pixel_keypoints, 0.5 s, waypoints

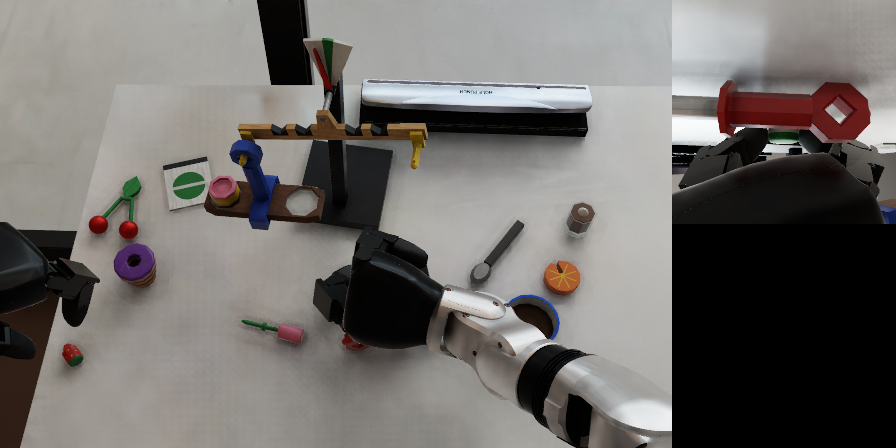R 33 44 776, -10 -36 93, -99 16 -4, 26, tips -13 62 125, -14 96 123, -48 37 56. L -263 98 710, 24 70 67, 79 -54 28, 33, tips 24 64 122, 26 106 128, 51 42 48. Camera 708, -4 -50 -87

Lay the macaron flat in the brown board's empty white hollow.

R551633462551543468511553468t500500500i500500500 L148526500246631502188687499t500501500i500500500m500500500
